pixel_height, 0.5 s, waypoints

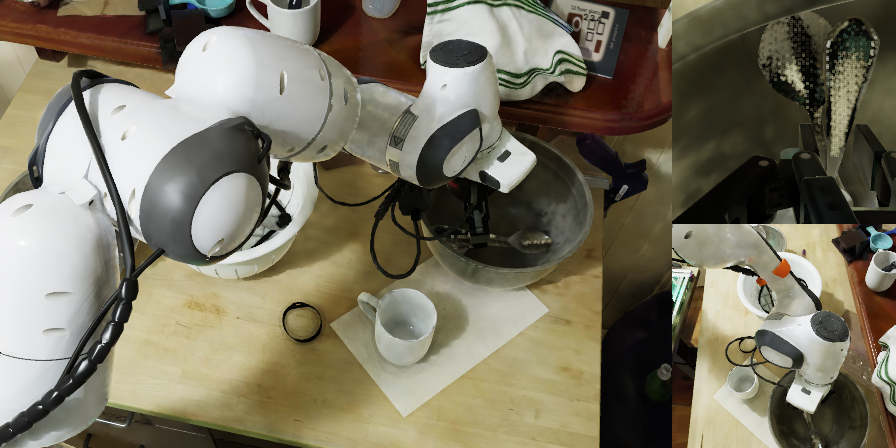R 216 964 615, 21 97 -12, 1 12 99, 28. Camera 1025, 0 84 55, 100 0 0

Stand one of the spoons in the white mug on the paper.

R481232059502499499472
